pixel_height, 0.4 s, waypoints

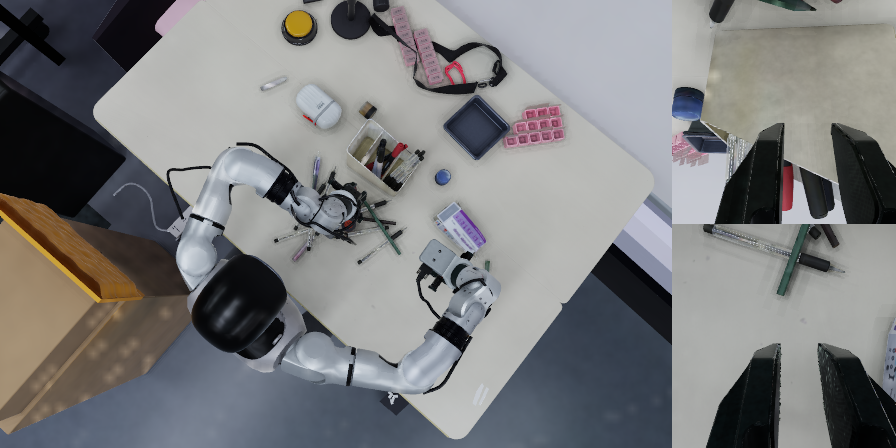R 185 1195 52, -43 85 30, 58 1 82, 16. L 39 1224 207, 38 81 45, -77 0 63, 21. Camera 1328, -1 99 11, 100 1 0

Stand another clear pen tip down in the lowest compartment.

R430261133500500500499 L343199069464503530501
